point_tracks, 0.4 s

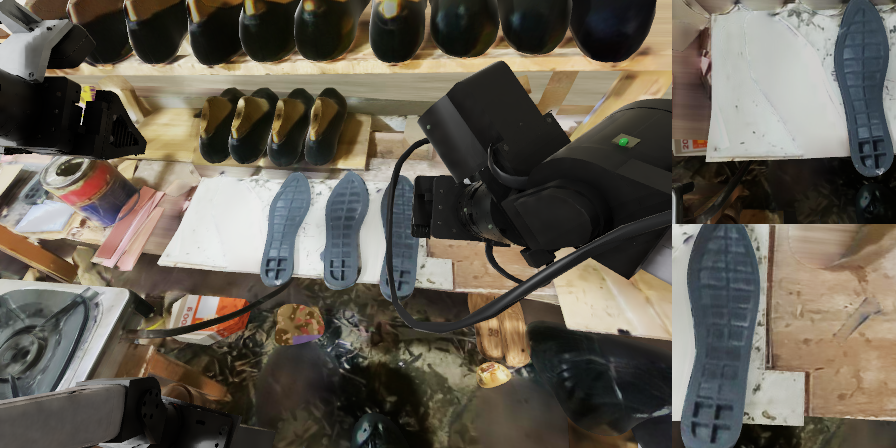R 161 -16 424, 13 -2 99, 99 6 -13, 93. L -271 -95 391, 19 8 98, 98 9 -20, 93. Camera 556, -11 -55 -82
0: (497.1, 209.0, 0.305)
1: (418.4, 209.2, 0.431)
2: (511.5, 214.3, 0.417)
10: (-26.1, 95.4, 0.274)
11: (144.5, 144.5, 0.380)
12: (62.4, 140.7, 0.402)

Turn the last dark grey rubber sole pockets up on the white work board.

0: (497.6, 208.7, 0.305)
1: (417.9, 209.0, 0.431)
2: (511.6, 213.9, 0.417)
10: (-26.2, 95.2, 0.273)
11: (144.7, 144.4, 0.380)
12: (62.2, 140.5, 0.402)
